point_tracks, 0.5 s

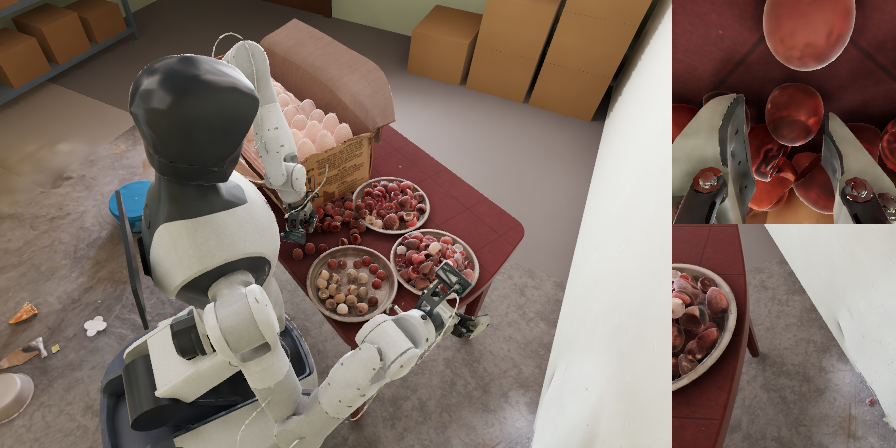R 279 164 970, 76 -26 59, 60 61 -51, 126. L -94 7 1458, 19 59 79, -95 -9 30, 33. Camera 1123, 0 -66 -75
0: (429.7, 321.4, 0.898)
1: (440.7, 277.0, 1.007)
2: (491.6, 324.4, 0.932)
10: (297.4, 203.0, 1.364)
11: (299.6, 225.3, 1.467)
12: (314.6, 226.9, 1.450)

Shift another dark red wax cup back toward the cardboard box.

10: (298.4, 187.7, 1.297)
11: (300.6, 212.2, 1.399)
12: (316.4, 213.7, 1.384)
